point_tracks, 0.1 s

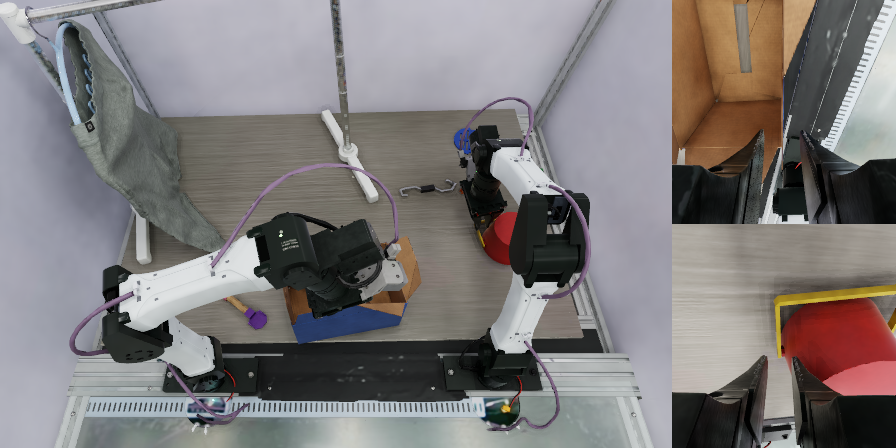R 359 -5 1021, 16 42 89, 98 -20 -8, 19. L -6 141 741, 34 39 85, 21 85 -48, 26. Camera 950, -2 -51 -86
0: (490.3, 198.9, 0.913)
1: (473.9, 223.6, 1.022)
2: (490.0, 220.4, 1.019)
10: (305.4, 285.1, 0.638)
11: (335.5, 315.4, 0.730)
12: (330.2, 290.8, 0.752)

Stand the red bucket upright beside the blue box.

0: (487.8, 201.2, 0.930)
1: (471.8, 225.6, 1.039)
2: (487.8, 222.3, 1.036)
10: (297.7, 271.4, 0.640)
11: (333.8, 296.2, 0.734)
12: (328.5, 268.7, 0.753)
